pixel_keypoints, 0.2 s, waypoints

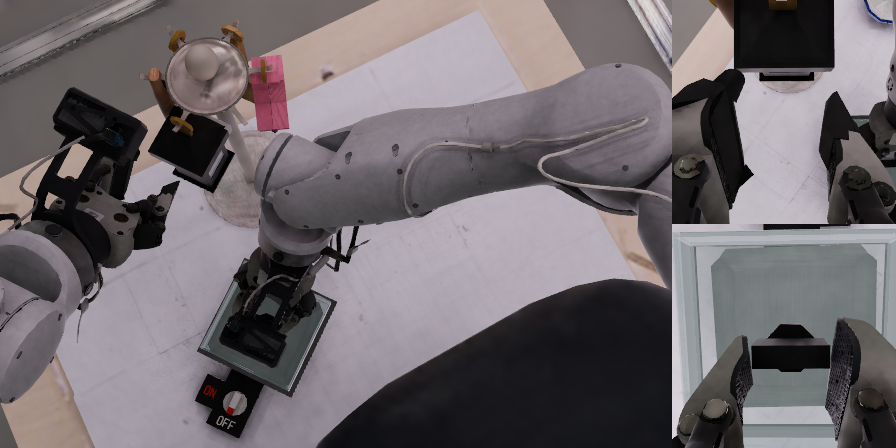R -88 122 996, -25 69 68, -90 -42 9, 39. L -181 -40 779, 31 -47 83, 90 43 -9, 35. Camera 1134, 0 -21 -98

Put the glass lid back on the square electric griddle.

R445556507443660507412638506 L245528500342457500289419500
